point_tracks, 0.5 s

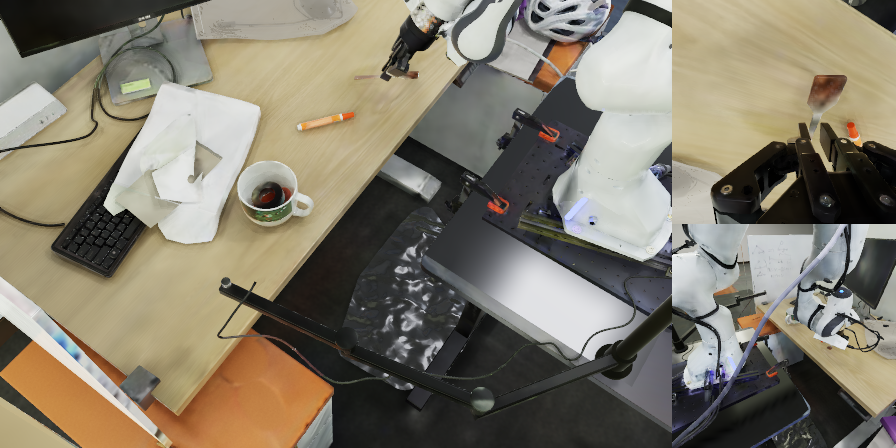R 115 -340 1484, -42 44 79, -17 82 -55, 19. Camera 1183, 0 -51 -86
0: (415.4, 36.2, 1.389)
1: (388.6, 66.0, 1.494)
2: (386.4, 77.9, 1.473)

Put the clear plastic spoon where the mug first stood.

0: (427.6, 33.8, 1.444)
1: (393.1, 58.9, 1.540)
2: (391.8, 65.1, 1.529)
